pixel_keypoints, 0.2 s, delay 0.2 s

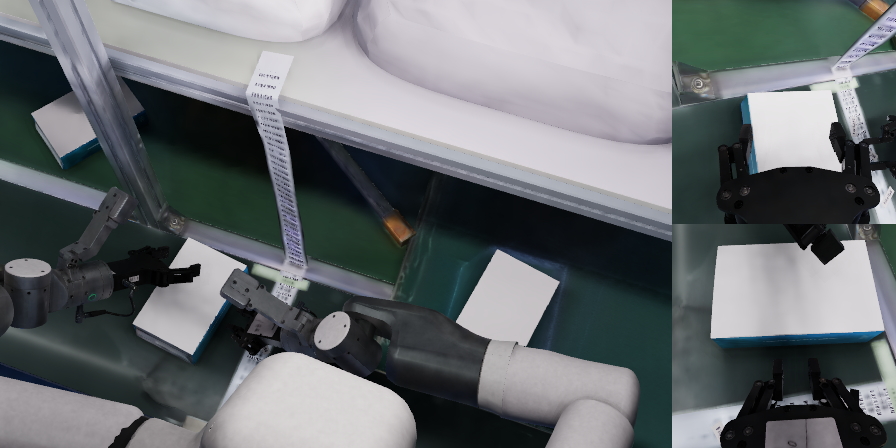R -148 151 1299, -66 -5 75, 47 -81 36, 23. L -250 59 1308, 64 -15 75, 75 33 -57, 70. Camera 1279, 0 -43 -90

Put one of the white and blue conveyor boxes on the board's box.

R450660510395663508411625509 L257597502343585491312554497
